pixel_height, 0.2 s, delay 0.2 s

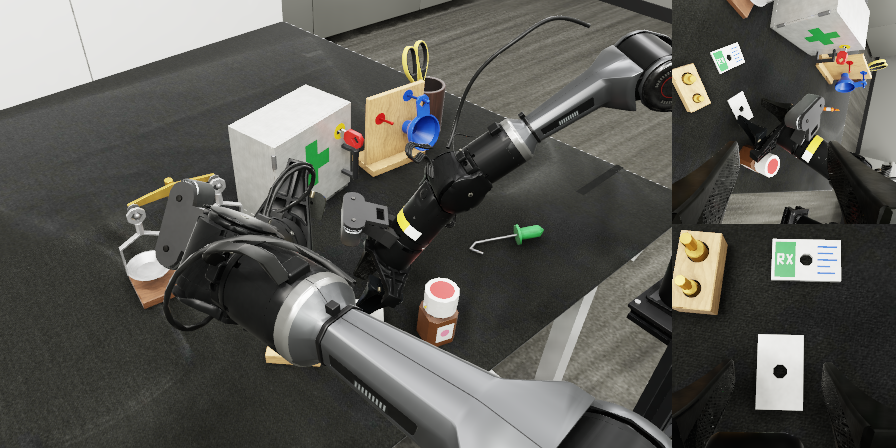R 33 634 618, -50 87 1, 2 0 100, 66. L -48 415 471, 12 61 78, 27 -78 57, 62. Camera 685, 0 64 77, 100 1 0

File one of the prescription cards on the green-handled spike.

R349296029499501503501 L292243269500500500501
